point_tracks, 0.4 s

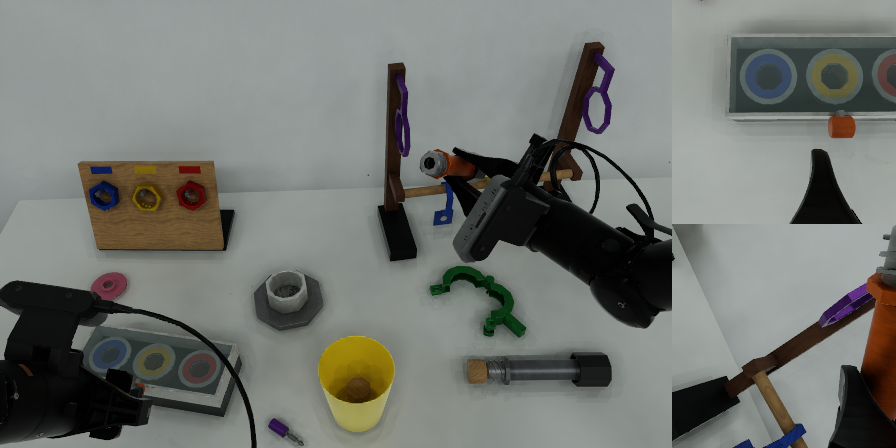R 138 -64 637, -59 -55 59, 43 -83 -34, 22. L -214 160 533, 13 26 96, 98 11 -17, 42. Camera 579, -4 -70 -71
0: (544.7, 225.6, 0.566)
1: (449.2, 182.7, 0.644)
2: (468.1, 150.5, 0.630)
10: (24.4, 399.1, 0.418)
11: (139.0, 399.2, 0.528)
12: (78.7, 388.7, 0.538)

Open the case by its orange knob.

0: (544.6, 225.6, 0.566)
1: (454.1, 174.4, 0.640)
2: (463.1, 159.0, 0.633)
10: (52.8, 393.7, 0.452)
11: (154.6, 395.0, 0.562)
12: (97.9, 385.1, 0.572)
